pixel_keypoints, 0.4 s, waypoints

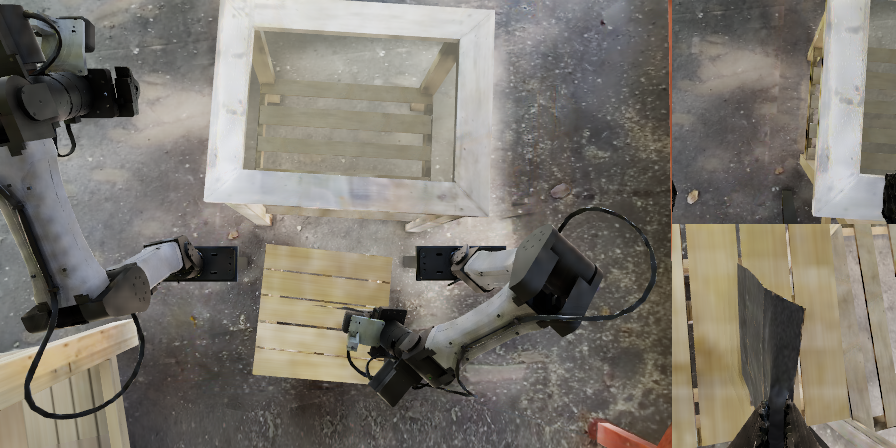R 66 200 889, -47 -21 86, 22 -97 -11, 8. L -362 -213 636, -3 -40 91, 100 -1 3, 94. Camera 941, 3 -9 -100

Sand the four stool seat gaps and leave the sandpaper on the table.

R563673496529641496531629497 L226311500
